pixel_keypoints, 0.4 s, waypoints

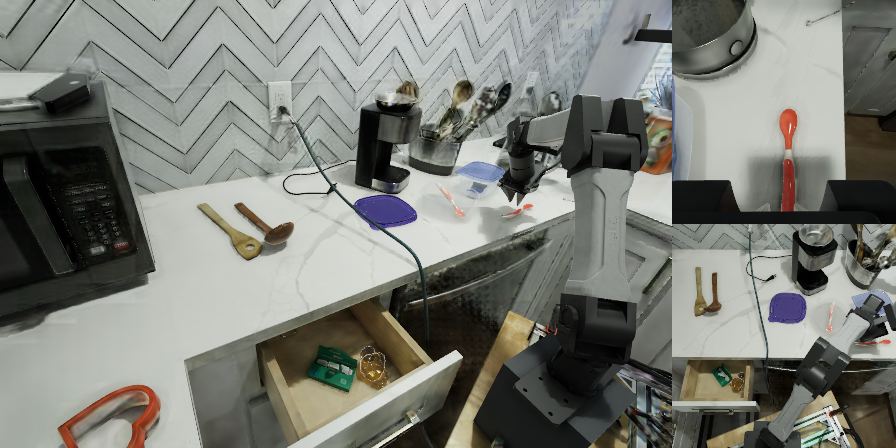R 520 -68 946, 48 44 76, 58 49 -65, 21. Camera 474, 5 -84 -53

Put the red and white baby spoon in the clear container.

R669451524665481522681491515
